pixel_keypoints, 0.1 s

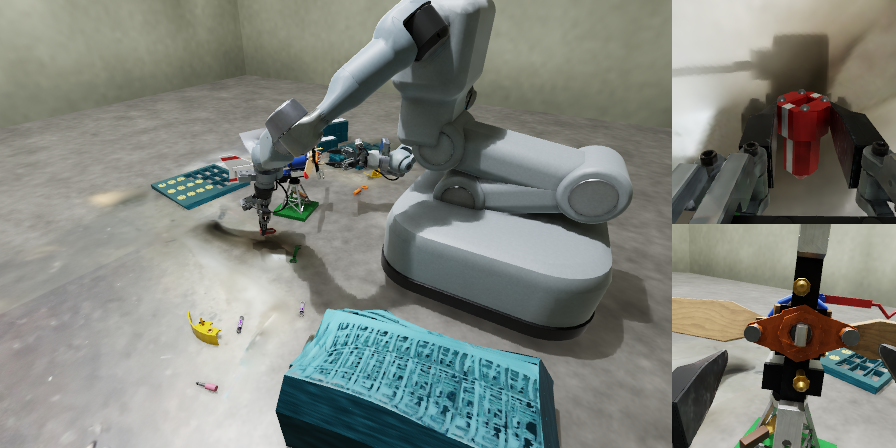R -35 -265 1372, -100 -5 -2, 2 -67 74, 92. L -270 25 1270, -14 84 52, -35 -54 77, 30. Camera 770, 1 -84 -54

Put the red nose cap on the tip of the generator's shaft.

R525398491495405502495393483 L431464471430503469431508487
